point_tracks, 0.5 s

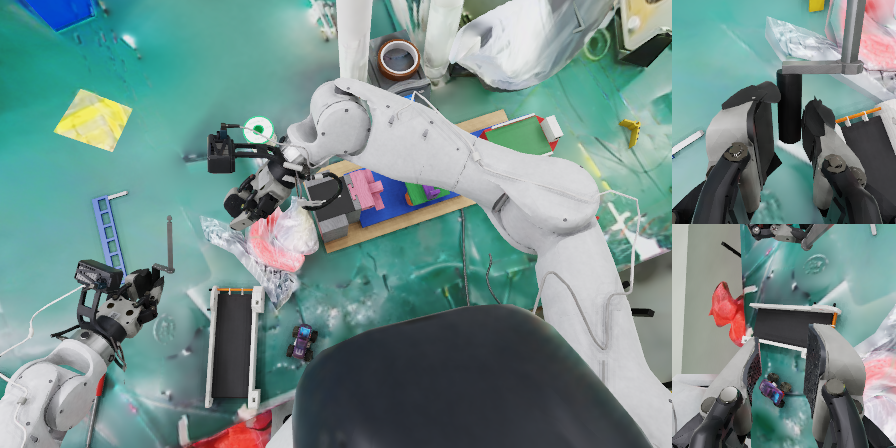R -167 -8 777, -71 61 34, -20 -64 74, 29. L -339 108 875, 34 -60 73, 94 26 -23, 14. Camera 1044, 0 -22 -98
0: (284.2, 171.9, 0.736)
1: (236.2, 228.7, 0.759)
2: (234.9, 210.0, 0.795)
10: (109.9, 330.5, 0.788)
11: (162.3, 284.3, 0.871)
12: (146.8, 279.0, 0.879)

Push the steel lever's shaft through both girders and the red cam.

0: (284.3, 171.8, 0.736)
1: (236.2, 228.3, 0.759)
2: (234.9, 210.1, 0.794)
10: (125.2, 322.3, 0.784)
11: (179.5, 277.6, 0.861)
12: (170.9, 272.4, 0.865)
